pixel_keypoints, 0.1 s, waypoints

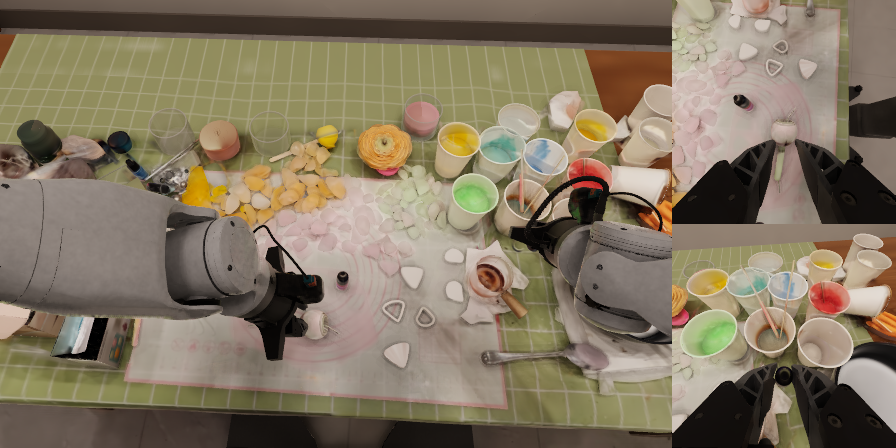R 328 16 707, 14 -16 98, 97 20 -11, 20. L -51 137 668, 34 39 85, 5 90 -43, 23. Camera 748, 0 -44 -90

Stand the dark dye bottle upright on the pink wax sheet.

R735543499696513498718520500 L427603500466653501466615498
